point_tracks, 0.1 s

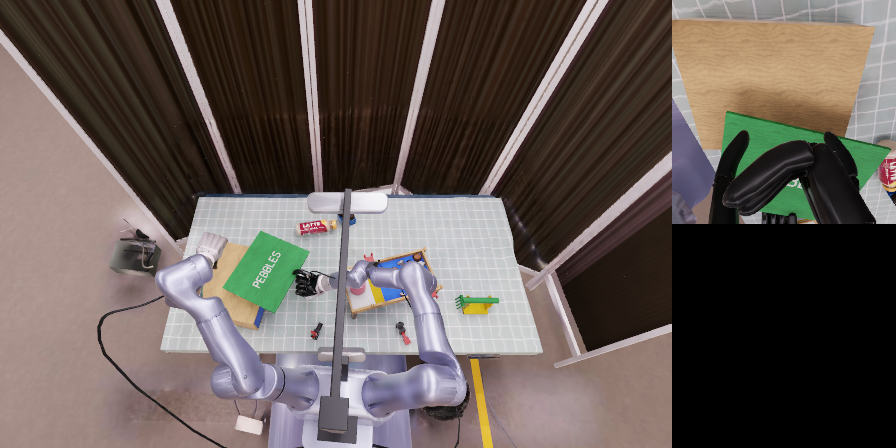R -156 176 1285, -69 -68 24, -12 44 89, 6, tips -25 96 100, -47 104 128, -43 80 79, -55 82 65, -70 76 55. L -405 115 1236, 18 53 83, 19 -85 50, 70, tips 32 81 127, 50 136 140, 44 69 83, 55 73 67, 70 70 57. Camera 1348, -1 -51 -86
0: (315.3, 297.1, 1.256)
1: (292.7, 271.7, 1.274)
2: (292.6, 274.0, 1.297)
3: (-0.025, 0.096, 0.100)
4: (-0.047, 0.104, 0.128)
5: (-0.043, 0.080, 0.079)
6: (-0.055, 0.082, 0.065)
7: (-0.070, 0.076, 0.055)
10: (201.6, 240.2, 1.137)
11: (223.3, 245.8, 1.258)
12: (214.2, 269.0, 1.214)
13: (0.032, 0.081, 0.127)
14: (0.050, 0.136, 0.140)
15: (0.044, 0.069, 0.083)
16: (0.055, 0.073, 0.067)
17: (0.070, 0.070, 0.057)

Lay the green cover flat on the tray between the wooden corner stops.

0: (324.1, 294.0, 1.243)
1: (301.8, 268.1, 1.265)
2: (301.7, 269.8, 1.283)
3: (-0.025, 0.096, 0.101)
7: (-0.070, 0.077, 0.055)
10: (201.6, 240.1, 1.137)
11: (223.3, 245.8, 1.259)
12: (214.2, 269.1, 1.214)
13: (0.031, 0.082, 0.126)
14: (0.050, 0.137, 0.140)
